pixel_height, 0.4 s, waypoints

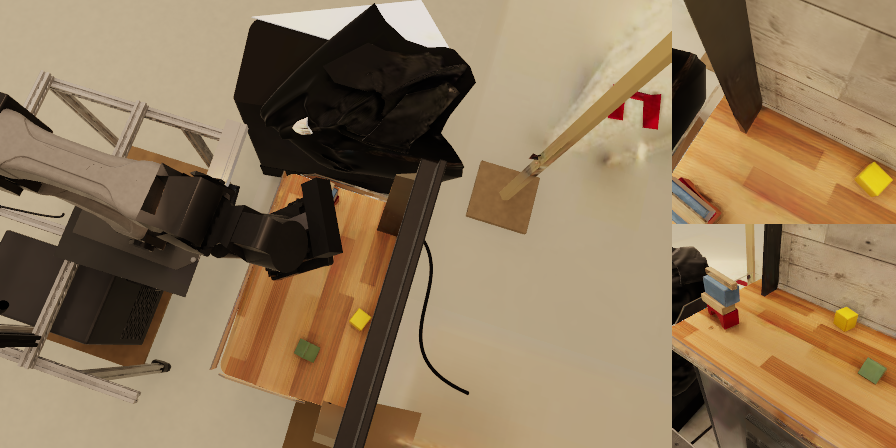R -47 763 143, 63 77 11, 17 0 -98, 44. Camera 962, 0 97 23, 100 0 0

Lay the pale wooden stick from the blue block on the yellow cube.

R288235165498463509501
